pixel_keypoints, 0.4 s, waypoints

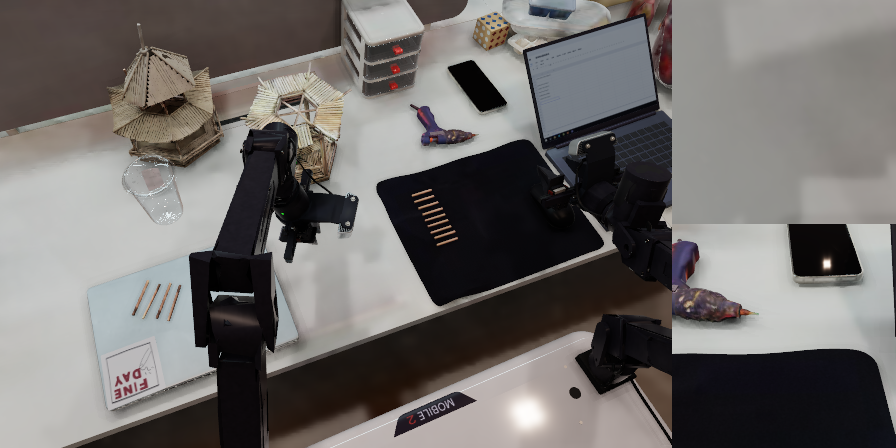R 396 -102 933, -32 -56 76, 94 -29 18, 58. L -39 20 919, 31 47 83, -18 88 -43, 21. Camera 872, 0 -53 -85

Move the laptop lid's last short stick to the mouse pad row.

R766468500699425500738406501 L360477473385546478396521473
